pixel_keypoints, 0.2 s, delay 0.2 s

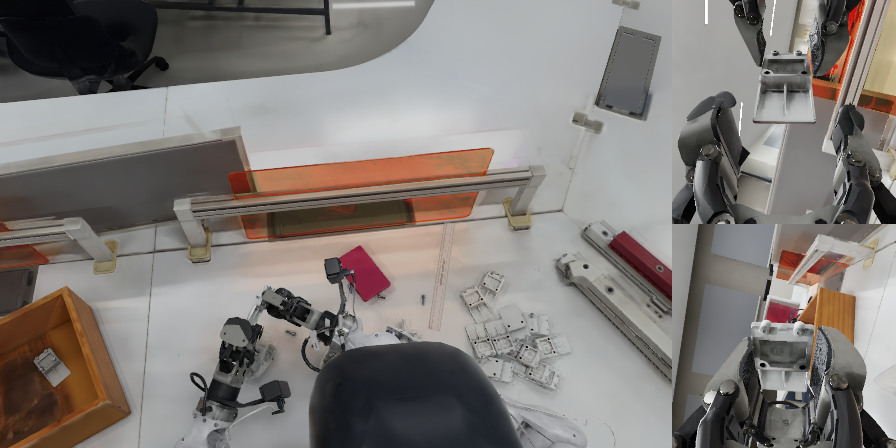R -129 142 1036, -88 -42 23, 12 27 95, 44. L -167 196 1026, 34 -92 21, 20 29 93, 70. Camera 1257, -2 -50 -87

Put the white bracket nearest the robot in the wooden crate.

R488651500433607521435610480 L394729503425643505408634500
